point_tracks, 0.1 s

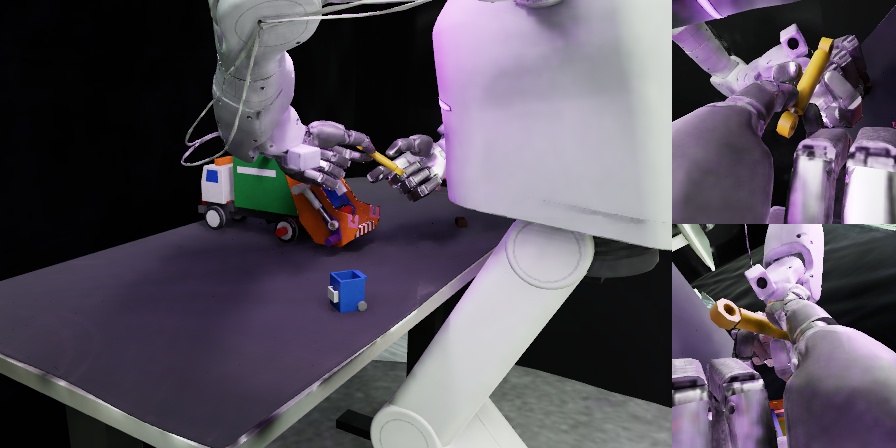R 83 -104 1040, -45 -4 -89, 50 -84 -22, 20, tips -38 -80 197, -34 -106 195, -18 -75 99, 1 -78 91, 19 -87 80. L 59 -119 1042, 99 12 11, -15 43 89, 11, tips -39 86 193, -38 104 193, -17 75 101, 3 76 93, 21 82 84. Camera 338, 0 -97 -26
0: (410.5, 169.9, 1.147)
1: (379.4, 172.0, 1.045)
2: (391.9, 151.3, 1.036)
3: (-0.038, -0.080, 0.197)
4: (-0.034, -0.106, 0.195)
5: (-0.018, -0.075, 0.099)
6: (0.001, -0.078, 0.091)
7: (0.019, -0.087, 0.080)
10: (300.0, 143.1, 1.029)
11: (369.1, 157.8, 1.056)
12: (372.9, 147.9, 1.029)
13: (-0.039, 0.086, 0.193)
14: (-0.038, 0.104, 0.193)
15: (-0.017, 0.075, 0.101)
16: (0.003, 0.076, 0.093)
17: (0.021, 0.082, 0.084)

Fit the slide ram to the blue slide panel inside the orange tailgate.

0: (411.4, 170.0, 1.149)
1: (379.9, 172.9, 1.047)
2: (393.3, 150.7, 1.038)
3: (-0.038, -0.081, 0.197)
4: (-0.034, -0.105, 0.195)
10: (300.0, 143.0, 1.029)
11: (369.8, 156.1, 1.051)
12: (372.2, 149.7, 1.033)
